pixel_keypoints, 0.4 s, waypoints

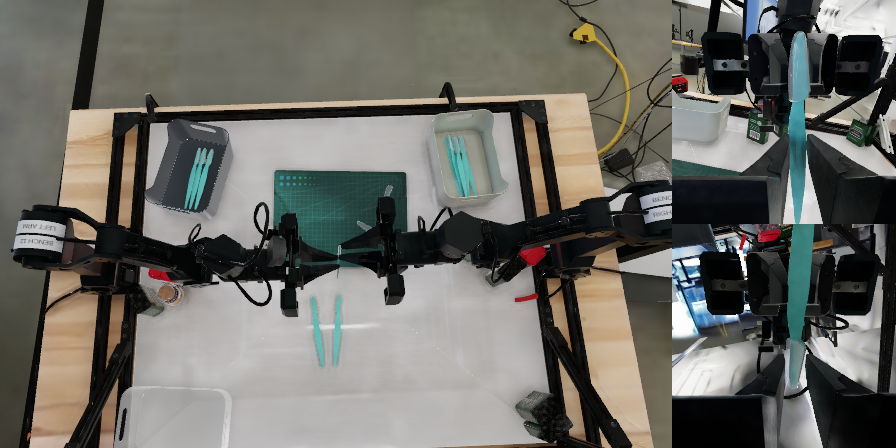R 16 46 810, -100 4 -3, 5 90 -43, 12. L -6 68 853, 100 -3 3, 4 90 -44, 10. Camera 1017, 1 -26 -97

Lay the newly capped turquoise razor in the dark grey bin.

R581535501509522504511559497 L429561498497565500497549495
